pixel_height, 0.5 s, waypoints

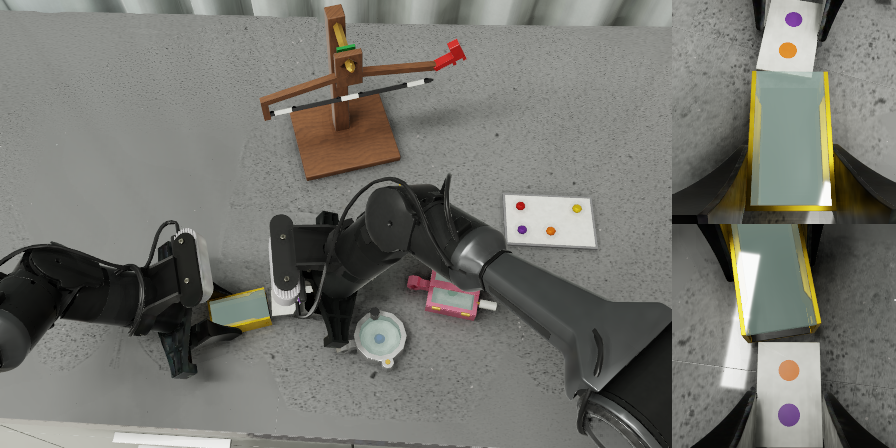R -65 691 271, -51 86 -4, -7 0 100, 32. L -164 695 250, 60 79 14, 24 -1 -97, 40. Camera 715, -4 88 47, 100 4 0

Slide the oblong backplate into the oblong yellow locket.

R306301023501500500495 L221315020500500500460
